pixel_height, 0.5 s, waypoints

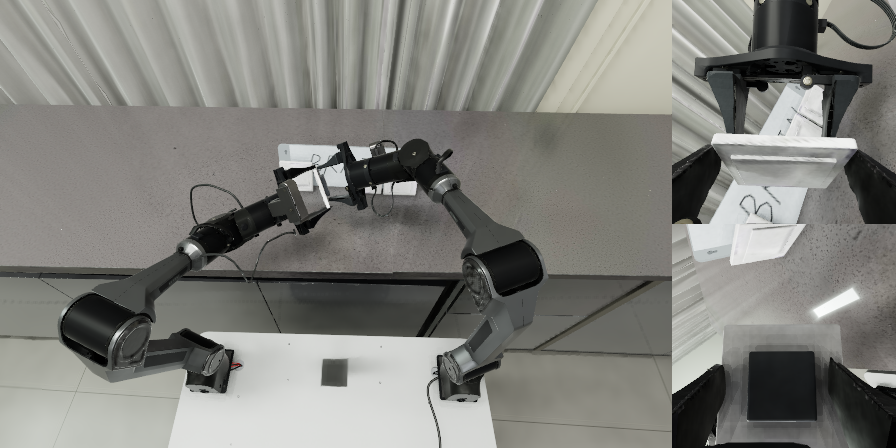R -24 625 515, -81 55 22, 32 71 -62, 66. L -48 614 485, 78 18 60, 32 71 -62, 86. Camera 785, -1 84 54, 100 1 0

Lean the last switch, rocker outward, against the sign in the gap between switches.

R375181166529507470501 L315170192481478490459
